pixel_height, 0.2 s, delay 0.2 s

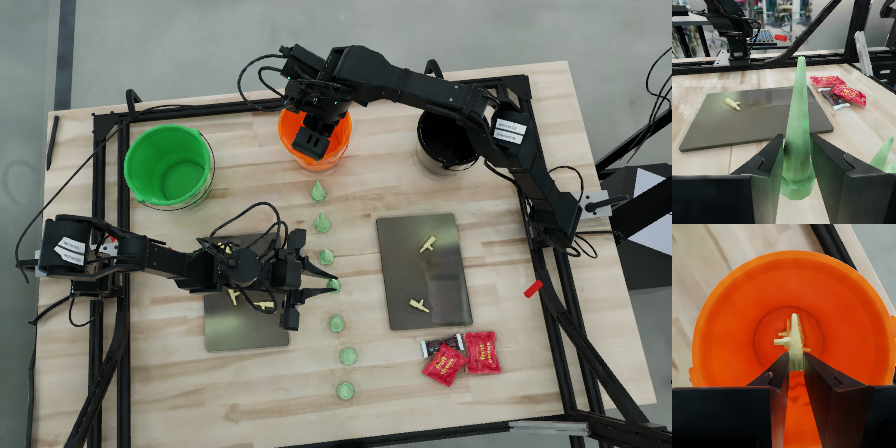R -48 901 446, -29 95 12, 39 0 92, 9. L -20 933 128, 96 27 -6, -6 0 -100, 17. Camera 1035, -1 97 25, 100 1 0

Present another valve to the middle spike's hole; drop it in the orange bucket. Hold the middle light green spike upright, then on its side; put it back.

R316128108498500495491 L331284102500500500483
